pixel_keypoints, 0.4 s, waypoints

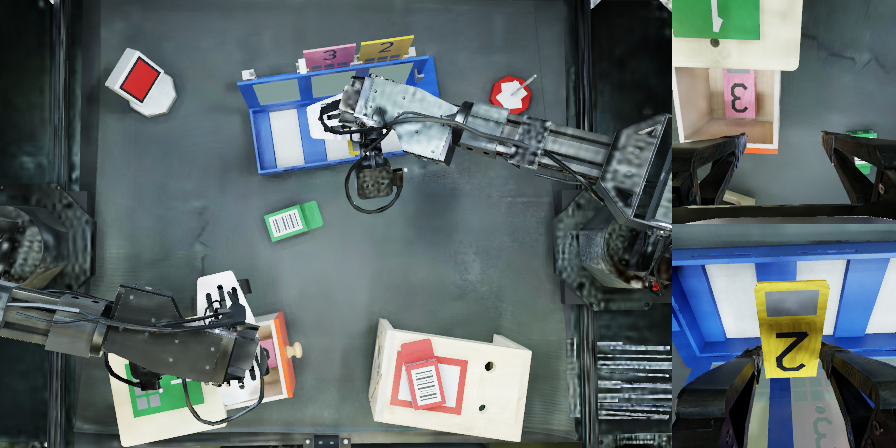R 34 -163 779, -3 -12 99, -99 14 -1, 44. L -123 137 701, -9 7 99, -23 -97 4, 63. Camera 853, 2 -5 -100

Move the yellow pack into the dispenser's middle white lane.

R506331522518341520485347518 L389579518395527515411618515
